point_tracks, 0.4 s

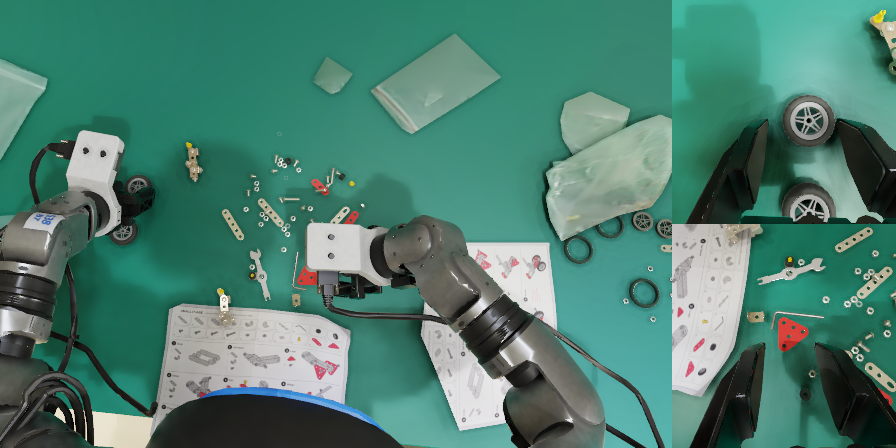R -12 59 695, -65 23 73, -1 -96 29, 35. L -270 -44 753, 12 -29 95, 98 19 -7, 49. Camera 723, 0 -28 -96
0: (396.9, 253.5, 0.607)
1: (325.8, 294.6, 0.687)
2: (325.8, 250.3, 0.703)
10: (82.0, 215.4, 0.639)
11: (156.6, 195.3, 0.751)
12: (106.9, 185.7, 0.755)

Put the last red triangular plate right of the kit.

0: (397.1, 253.4, 0.607)
1: (325.8, 294.4, 0.687)
2: (325.8, 250.3, 0.703)
10: (79.0, 214.8, 0.637)
11: (153.9, 194.4, 0.749)
12: (103.9, 184.9, 0.753)
